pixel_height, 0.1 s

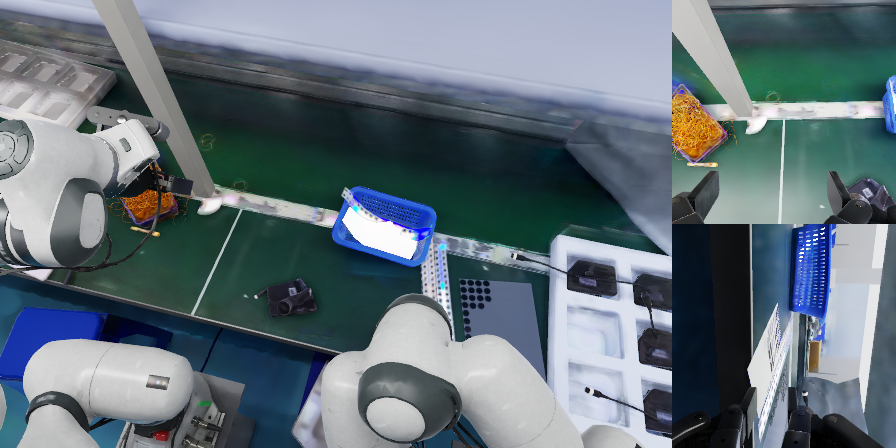R 173 1043 139, 30 14 94, 2 -99 14, 30. L -322 682 465, 12 87 47, 97 0 -26, 89. Camera 1076, 0 88 48, 100 0 0

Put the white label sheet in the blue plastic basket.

R410392026501498501501
